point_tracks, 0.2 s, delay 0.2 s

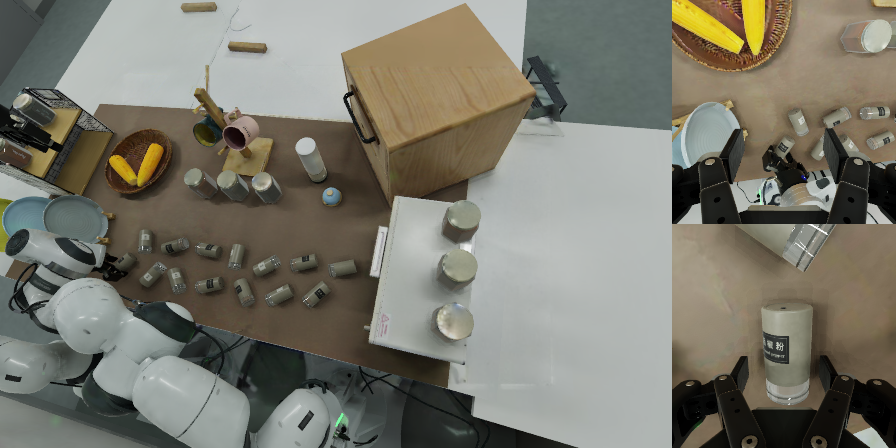R -743 148 1081, 7 31 95, 68 68 -27, 67. L -781 -207 867, 33 37 87, 92 9 -38, 67. Camera 936, -17 -35 -92
0: (91.1, 260.3, 0.967)
1: (113.0, 258.1, 1.093)
2: (125.8, 276.4, 1.069)
10: (-2.9, 120.0, 0.763)
11: (61.3, 148.8, 0.850)
12: (43.1, 148.9, 0.884)

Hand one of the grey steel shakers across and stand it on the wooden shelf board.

0: (87.6, 259.3, 0.955)
1: (114.8, 263.9, 1.072)
2: (117.9, 268.3, 1.067)
10: (-3.8, 132.1, 0.782)
11: (57.4, 158.5, 0.840)
12: (50.4, 161.4, 0.895)
